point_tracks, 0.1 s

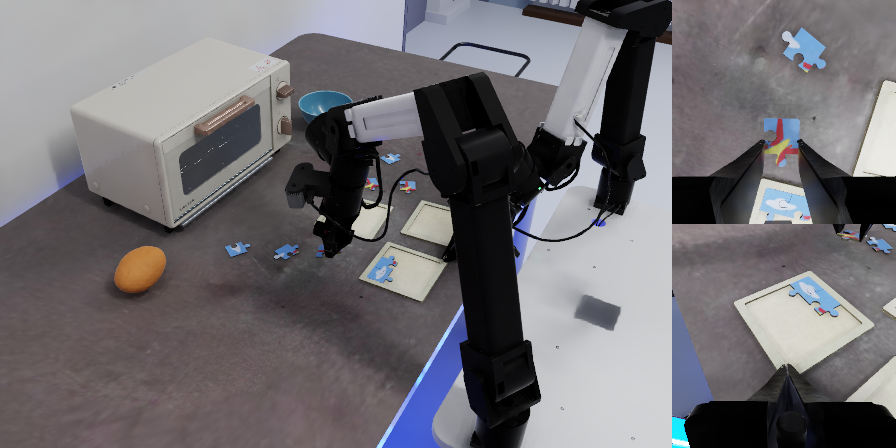R 188 55 1156, -72 69 4, -47 -53 71, 0. L -5 35 1125, -17 73 66, 20 -63 75, 28. Camera 758, 0 -80 -61
0: (501.0, 207.0, 1.151)
1: (452.0, 260.3, 1.149)
2: (445.0, 253.6, 1.163)
10: (346.2, 189.0, 1.046)
11: (335.9, 236.3, 1.143)
12: (329.8, 255.6, 1.106)

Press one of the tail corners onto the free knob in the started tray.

0: (501.0, 207.0, 1.151)
1: (452.0, 260.4, 1.149)
2: (445.0, 253.6, 1.163)
10: (383.0, 182.5, 1.049)
11: (373.4, 229.4, 1.147)
12: (366.1, 244.3, 1.121)
